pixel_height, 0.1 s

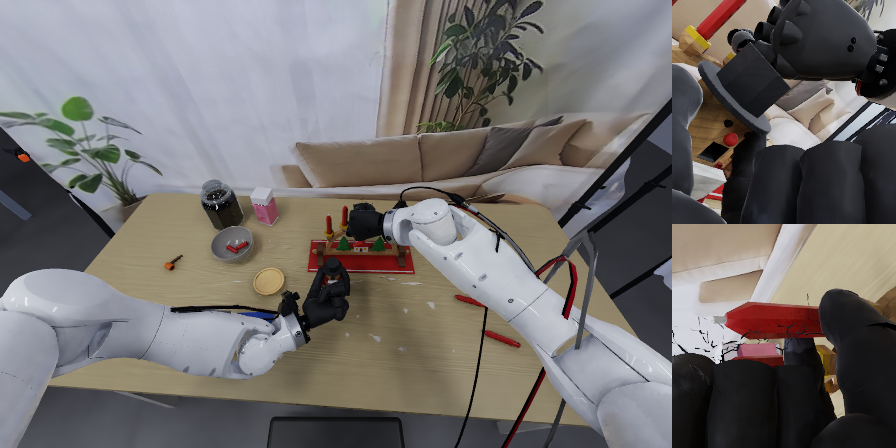R 70 523 500, 10 76 65, 98 2 -19, 13, tips 14 -137 198, 21 -147 185, -4 -128 129, 4 -129 100, 23 -132 101. L -14 559 349, 0 -8 100, 100 -3 0, 33, tips -18 137 197, -5 174 189, -21 138 96, -6 135 87, 10 128 81. Camera 708, -1 74 68, 100 1 0

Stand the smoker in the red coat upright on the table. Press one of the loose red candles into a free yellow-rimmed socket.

R363220178499500500487t500500500i500500500 L333271149500500500467t500500500i500500500l500500500
